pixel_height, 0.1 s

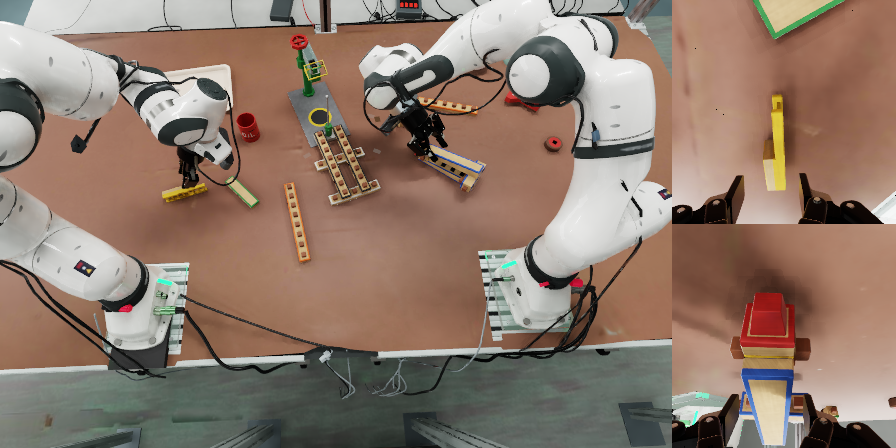R 305 961 645, 64 60 -47, 59 1 81, 58. L -450 949 549, -47 87 -16, 32 0 -95, 50. Camera 1030, -1 92 39, 100 1 0

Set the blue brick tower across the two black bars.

R443154066503500503499 L184179081500500500499
